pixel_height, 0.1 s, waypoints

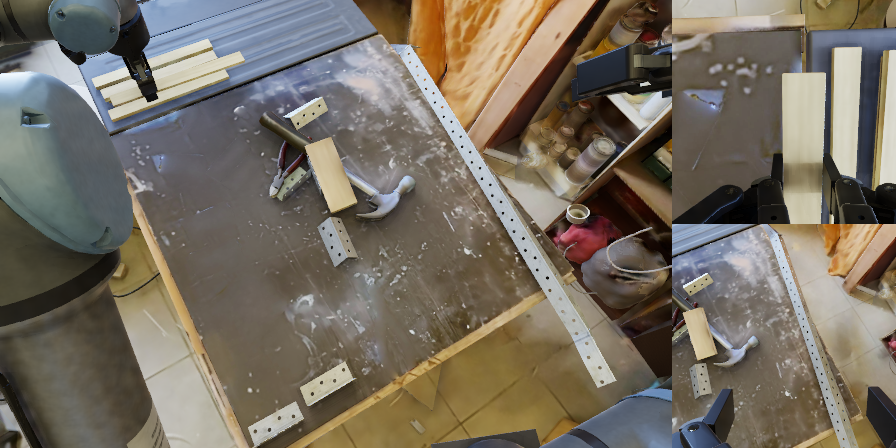R 295 340 319, -6 87 49, 99 1 11, 87. L -306 689 602, 0 100 0, -48 0 88, 27. Camera 779, 5 90 44, 100 -6 0

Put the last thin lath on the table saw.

R619089439500500500501 L136092042499498500473
